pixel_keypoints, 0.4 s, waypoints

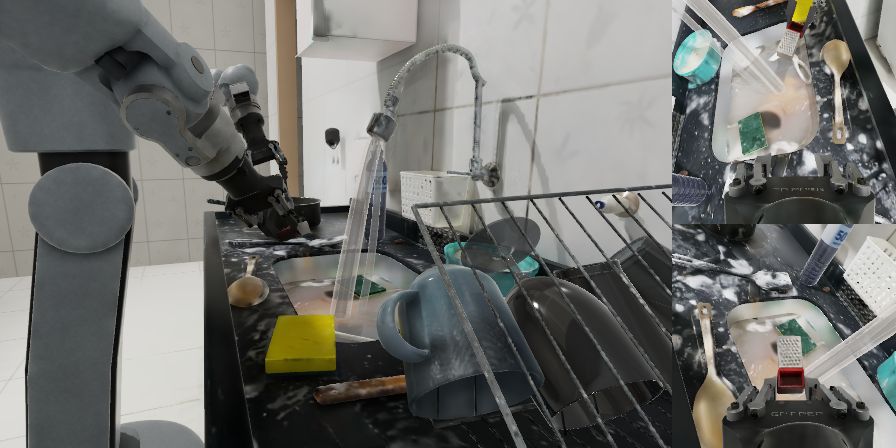R -77 15 636, 38 54 75, 92 -32 -24, 31. L -138 -78 886, 37 88 -30, -93 33 -16, 53. Camera 245, 0 -98 -20

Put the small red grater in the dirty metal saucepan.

R411436558439505550449498567 L417386439417464433452443430
